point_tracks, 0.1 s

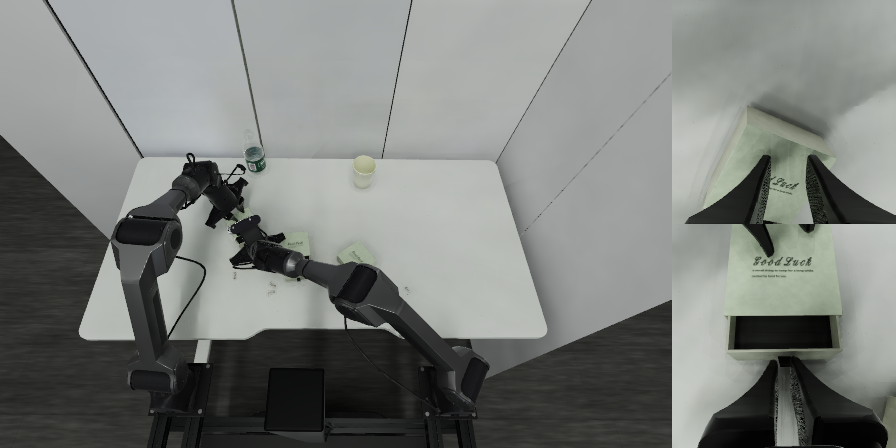R -232 61 1036, -35 -5 94, 85 -44 29, 8. L -285 -29 1052, 13 40 91, 51 -81 28, 25. Camera 941, 3 -52 -85
0: (260.4, 250.6, 0.924)
1: (249.4, 247.7, 1.032)
2: (258.5, 243.1, 1.040)
10: (219.3, 194.1, 0.943)
11: (241.4, 207.6, 1.058)
12: (232.2, 220.2, 1.045)

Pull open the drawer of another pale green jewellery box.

0: (262.9, 254.9, 0.917)
1: (252.7, 251.8, 1.027)
2: (261.0, 247.6, 1.034)
10: (221.3, 197.3, 0.952)
11: (243.3, 211.1, 1.067)
12: (233.9, 223.5, 1.053)
